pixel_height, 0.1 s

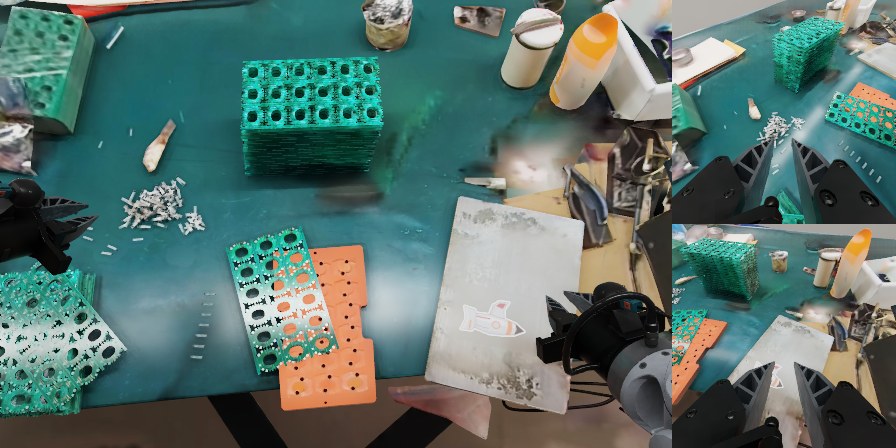R 275 689 199, -15 71 68, 97 -3 25, 22. L -330 695 313, 43 72 54, 73 7 -68, 20. Camera 858, 0 92 40, 100 0 0

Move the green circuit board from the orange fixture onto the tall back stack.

R525306157494498500499 L107218152496508505499
